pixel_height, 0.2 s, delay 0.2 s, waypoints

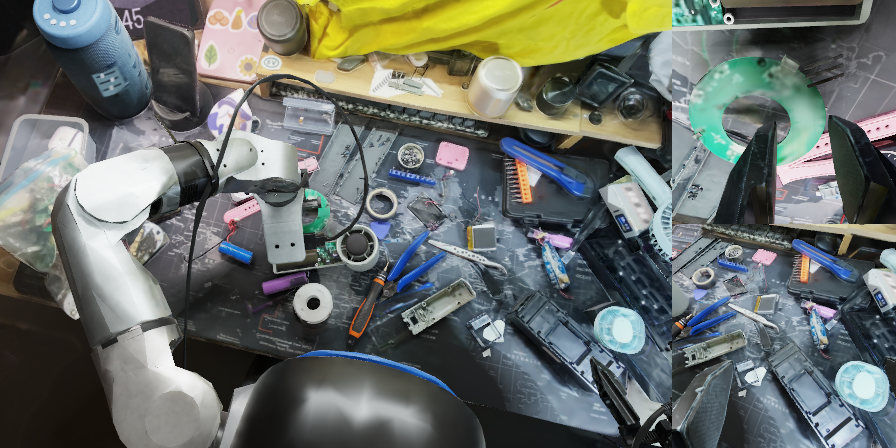R 311 534 3, -17 57 80, 98 6 17, 82. L -70 698 210, 0 100 1, -99 0 -11, 25. Camera 737, 0 96 26, 100 0 0

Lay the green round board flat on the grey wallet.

R637358203 L289212042498499500475
